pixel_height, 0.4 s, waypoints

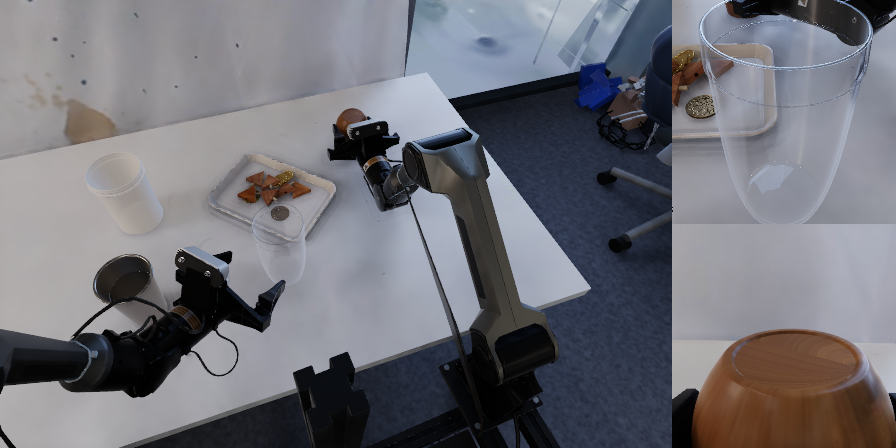R 40 667 768, -33 3 94, 95 1 33, 76. L -134 603 344, 47 40 79, 86 0 -51, 100. Camera 718, 0 81 59, 100 0 0

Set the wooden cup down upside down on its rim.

R352127049499499498488 L251274114501499499500
